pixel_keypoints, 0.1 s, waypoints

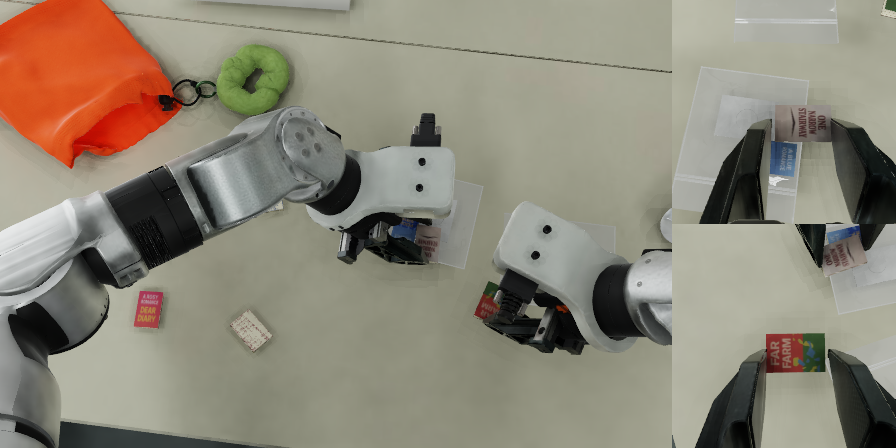R 131 62 642, -56 9 82, 44 -81 39, 31. L 75 13 692, 66 38 65, -14 91 -38, 31. Camera 689, 0 -36 -93

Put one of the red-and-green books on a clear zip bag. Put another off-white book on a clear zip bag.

R833578496688625500702557492 L530410510613543507623480499
